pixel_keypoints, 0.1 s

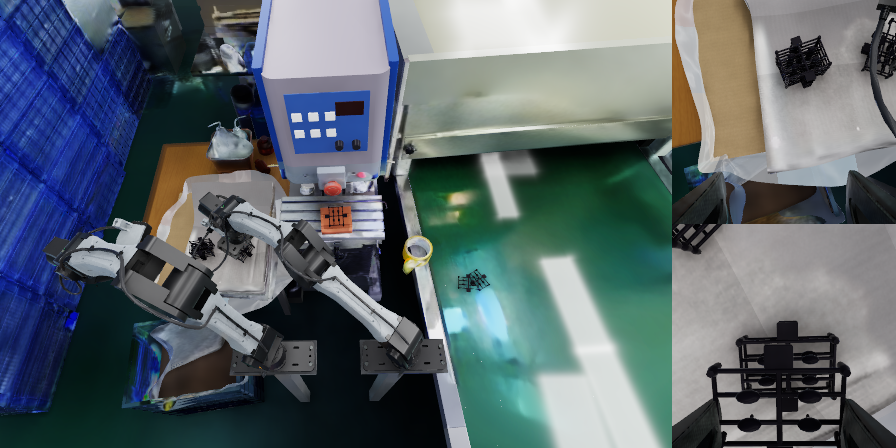R -296 68 1102, -15 40 90, 49 -76 42, 62. L -477 91 915, 10 -2 99, 99 13 -10, 60. Camera 1106, -1 -52 -85

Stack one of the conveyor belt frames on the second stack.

R403513515399549513413522511 L282562500331556500299549500
